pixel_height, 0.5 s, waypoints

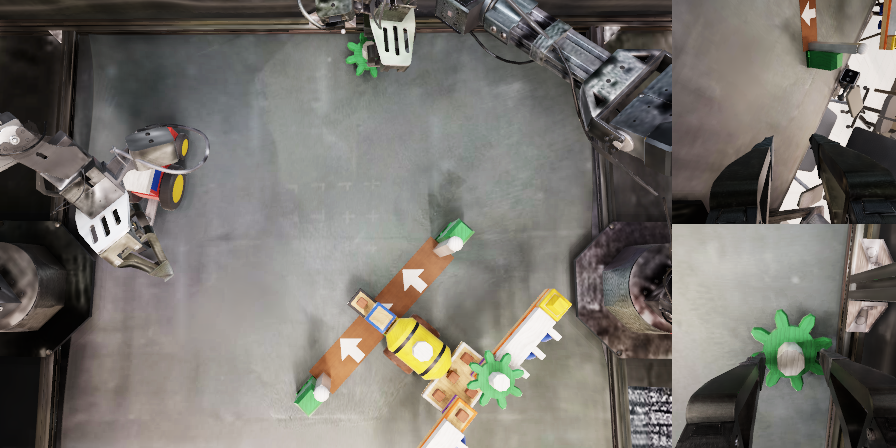R 51 815 378, -25 97 -3, -6 1 100, 41. L -217 673 35, 47 72 -51, 46 -69 -55, 29. Camera 861, 0 99 12, 100 1 0

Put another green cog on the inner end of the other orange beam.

R368047053500499502501 L162265182498500502501
